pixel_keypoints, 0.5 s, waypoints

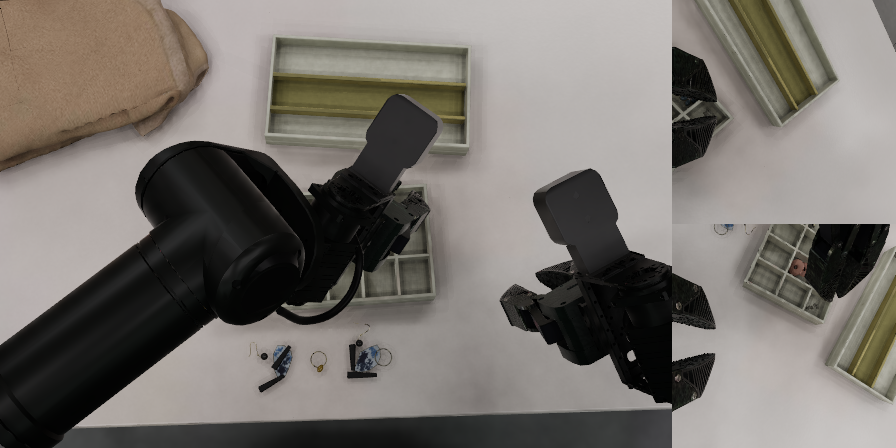R 193 62 870, -18 -8 98, 88 -45 12, 24. L 68 -32 920, 34 -20 92, 79 59 -16, 15. Camera 943, 0 -26 -97

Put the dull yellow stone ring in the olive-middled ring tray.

R749624500673610500715576500 L531480490581464491550432492
